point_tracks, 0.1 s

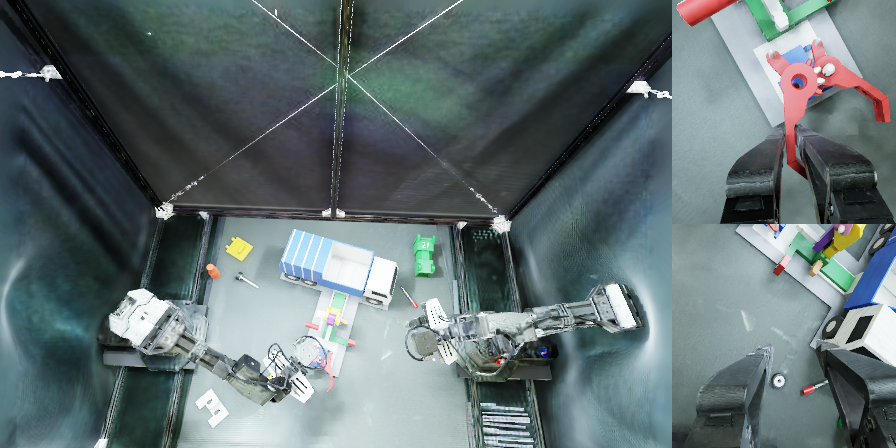R 195 283 1029, -59 29 75, -30 -95 12, 32. L -98 398 1113, 31 5 95, 74 62 -27, 7. Camera 1257, 3 -44 -90
0: (449.0, 329.6, 0.939)
1: (414.7, 343.5, 1.026)
2: (408.3, 323.8, 1.033)
10: (282.1, 380.2, 0.999)
11: (304.3, 369.7, 1.110)
12: (297.5, 362.8, 1.117)

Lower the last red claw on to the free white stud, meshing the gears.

0: (444.2, 328.5, 0.940)
1: (414.9, 343.8, 1.032)
2: (409.9, 323.7, 1.045)
10: (282.1, 380.2, 0.999)
11: (303.4, 368.8, 1.111)
12: (298.3, 363.7, 1.116)
